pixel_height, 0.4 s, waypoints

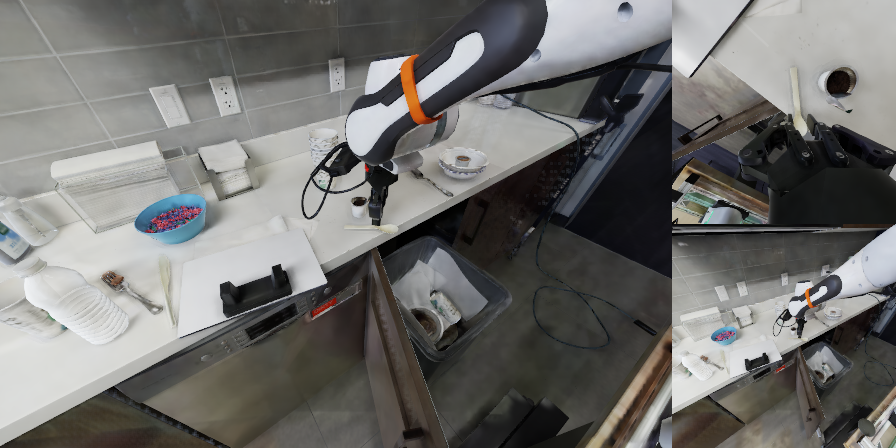R 86 405 494, -1 100 1, 32 0 95, 31. Camera 451, -3 65 76, 100 5 0

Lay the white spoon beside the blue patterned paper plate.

R375217044501503503499
